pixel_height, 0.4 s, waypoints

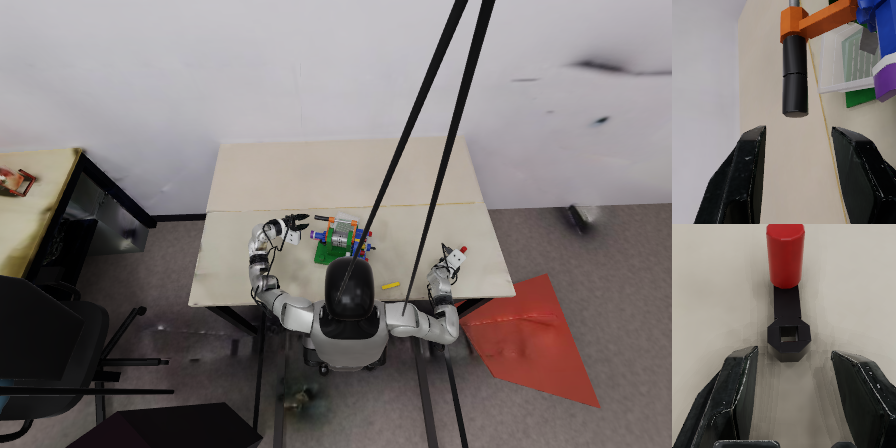R 443 1098 445, 59 56 58, 69 2 -72, 38. L -120 947 547, 81 35 48, -9 87 -49, 32. Camera 1119, -1 87 49, 100 1 0

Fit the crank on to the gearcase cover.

R454261009499499498499 L306221172500500500499
